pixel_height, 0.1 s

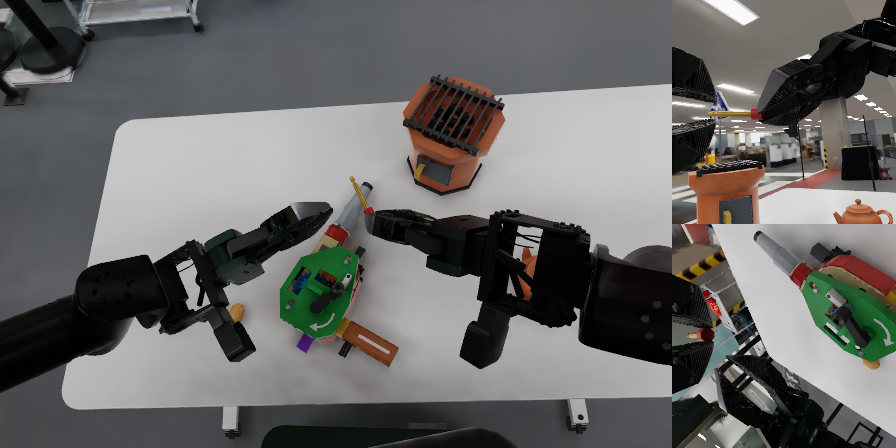R -1 613 295, -71 48 52, -69 -62 -37, 12. L -73 618 312, 89 -16 44, 9 98 16, 18. Camera 854, -8 90 42, 100 9 0

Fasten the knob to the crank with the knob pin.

R375216240500500500488 L318214231499500501501
